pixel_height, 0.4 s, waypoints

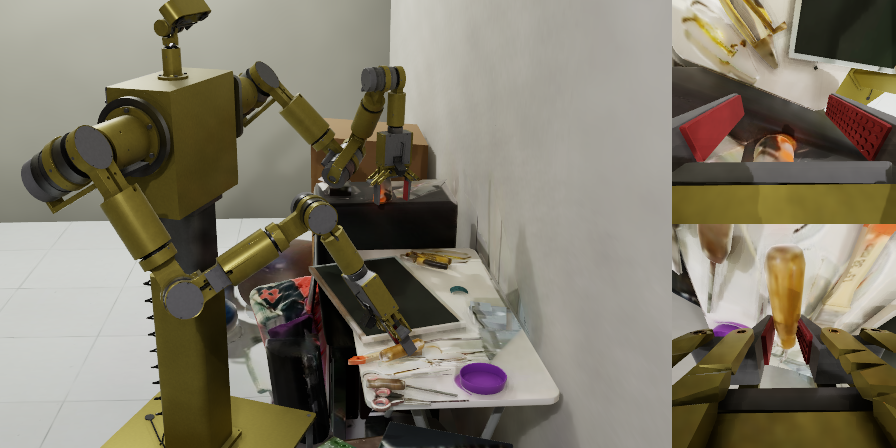R 144 807 1476, 50 86 13, -45 12 89, 23. L 156 708 2115, -2 100 0, -90 -2 -43, 83. Camera 864, 0 34 94, 100 0 0

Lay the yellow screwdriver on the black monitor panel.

R404336058501496501477 L391203154500500500500
